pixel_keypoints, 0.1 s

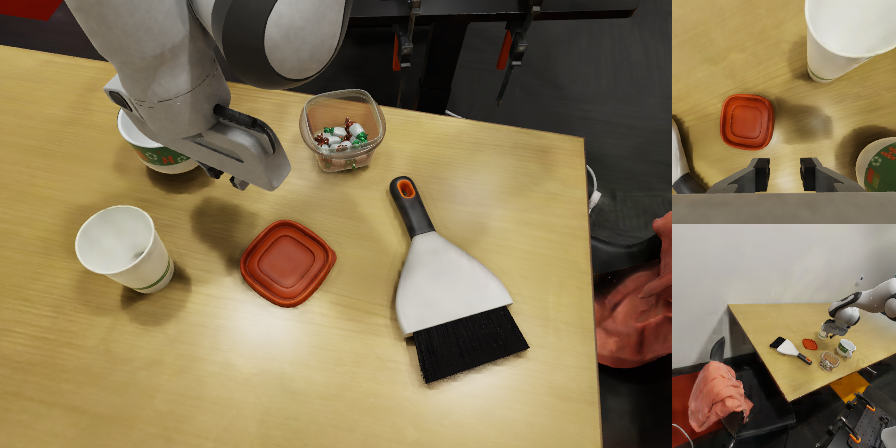R -135 -61 531, 13 53 84, -85 -37 37, 27. Camera 552, -1 -47 -89

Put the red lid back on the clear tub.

R357342504413461496383439504
